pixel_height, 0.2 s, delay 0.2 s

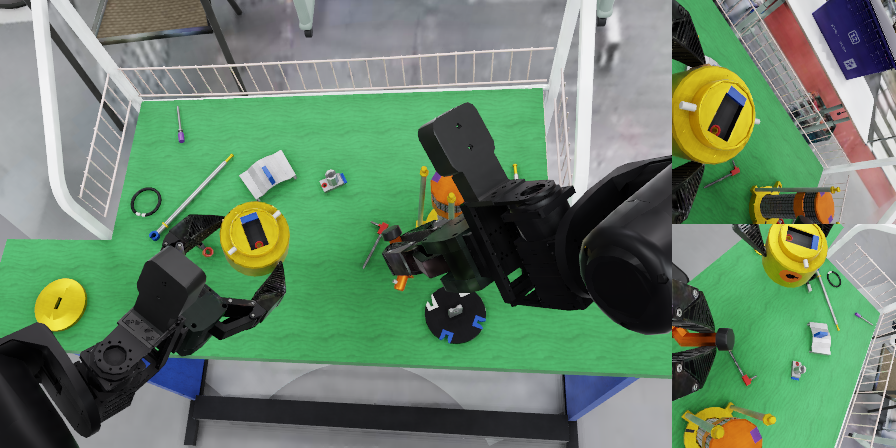R -39 687 265, -53 78 33, 77 27 59, 13. L -211 698 293, 40 52 75, 75 28 -60, 81. Camera 874, -15 91 39, 99 16 0

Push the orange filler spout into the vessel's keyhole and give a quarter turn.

R378229188481526498487 L259237175500500500459
